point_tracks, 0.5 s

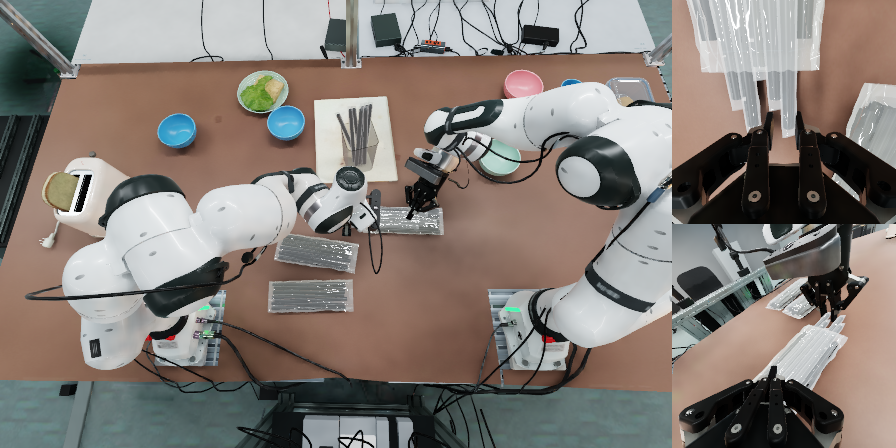R 241 -26 1051, -43 84 33, -63 -54 56, 0. L 36 -3 1088, 1 30 95, -7 95 -30, 25. Camera 1051, -3 -31 -95
0: (429.5, 183.4, 1.012)
1: (412.5, 217.7, 1.045)
2: (407.8, 214.4, 1.057)
10: (347.8, 211.2, 0.973)
11: (346.4, 229.7, 1.081)
12: (347.2, 216.9, 1.094)

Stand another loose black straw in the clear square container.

0: (430.0, 186.8, 1.023)
1: (413.3, 220.8, 1.055)
2: (408.7, 217.6, 1.067)
10: (348.5, 212.4, 0.975)
11: (348.2, 227.5, 1.086)
12: (348.4, 221.9, 1.092)
